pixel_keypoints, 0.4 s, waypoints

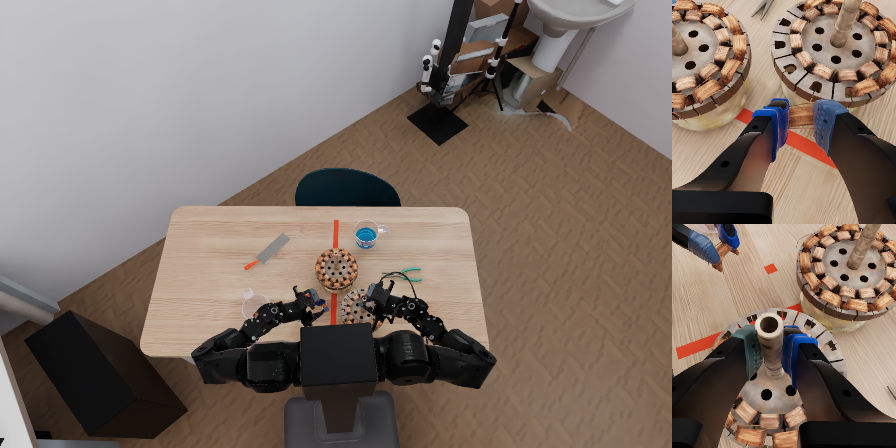R 85 237 1235, -72 -3 69, 43 -80 42, 13. L -39 256 1261, 79 -6 61, 41 79 -45, 18. Camera 1370, -2 -48 -88

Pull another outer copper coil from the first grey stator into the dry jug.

R561628502527622506530614501 L435639497468627509465618502
